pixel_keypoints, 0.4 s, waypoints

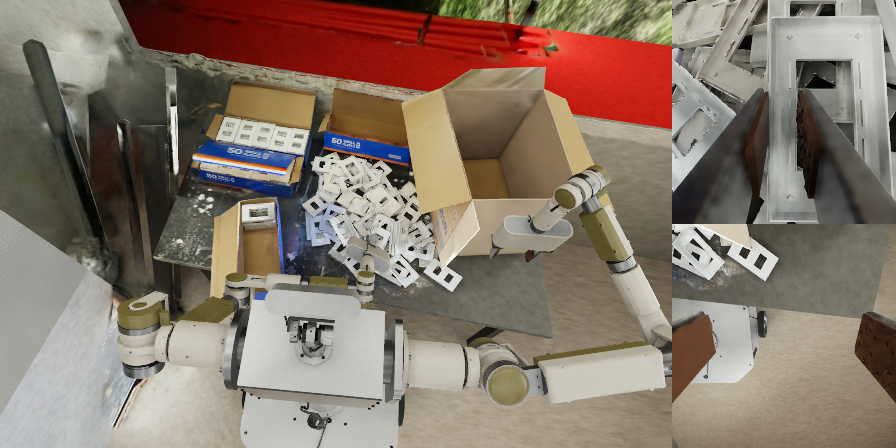R 457 80 1078, 0 45 89, 100 8 -4, 84. L 118 59 1456, 11 -31 95, 90 44 4, 15. Camera 1386, 1 -46 -89

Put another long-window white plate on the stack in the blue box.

L527529458528512462524509462
